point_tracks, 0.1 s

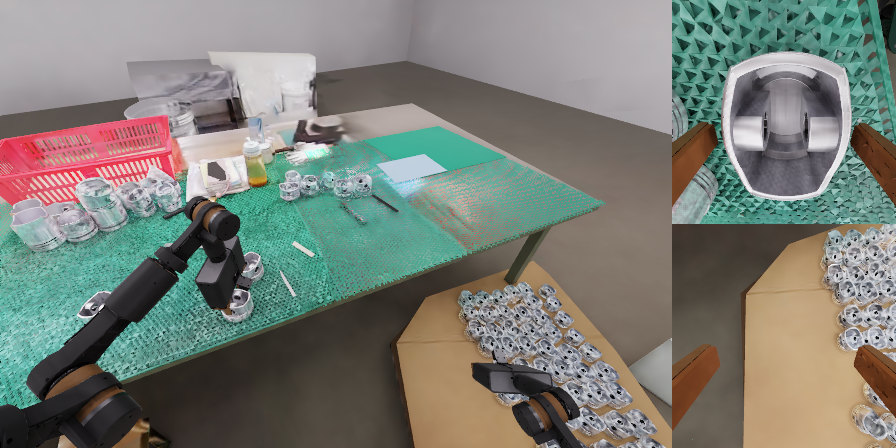R 424 398 807, 1 24 97, 100 4 -2, 72. L -256 184 730, 0 76 65, -8 65 -75, 72. Base. Camera 663, 1 -77 -64
0: (514.0, 379.4, 0.691)
1: (472.1, 366.4, 0.808)
2: (505.6, 368.1, 0.806)
10: (221.6, 265.4, 0.652)
11: (227.3, 313.3, 0.695)
12: (240.1, 282.4, 0.765)
base: (0.000, 0.000, 0.000)

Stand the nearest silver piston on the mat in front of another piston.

0: (513.9, 379.5, 0.691)
1: (472.1, 366.5, 0.808)
2: (505.6, 368.0, 0.806)
10: (222.6, 268.4, 0.657)
11: (228.1, 315.7, 0.701)
12: (240.8, 284.8, 0.770)
